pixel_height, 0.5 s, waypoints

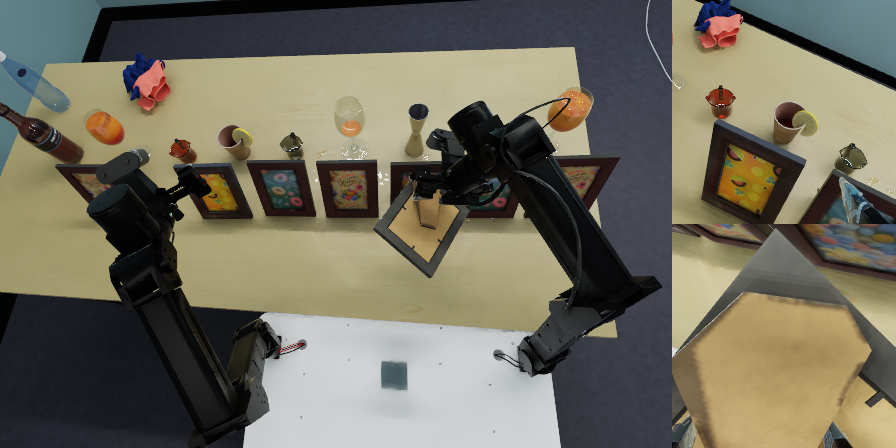R 91 704 295, -48 88 1, 88 48 0, 57. L -390 592 311, -23 49 84, 92 -17 35, 86. Camera 943, -12 93 33, 99 13 0

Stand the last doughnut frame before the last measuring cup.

R385185268500530536459 L202190362509533496499
